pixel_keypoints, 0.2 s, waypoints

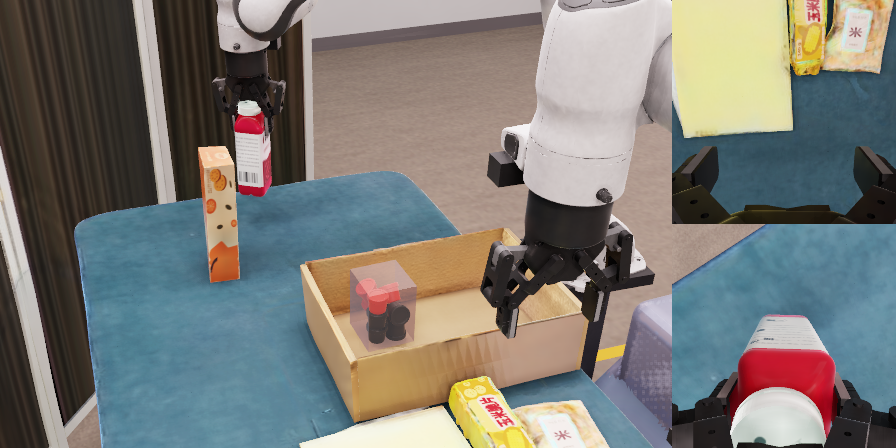R -158 -185 1502, 3 86 52, 98 8 -18, 51. L 213 96 800, 0 85 52, 96 -15 24, 85. Camera 810, 0 -86 -51

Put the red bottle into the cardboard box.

R423254472419348470435350474
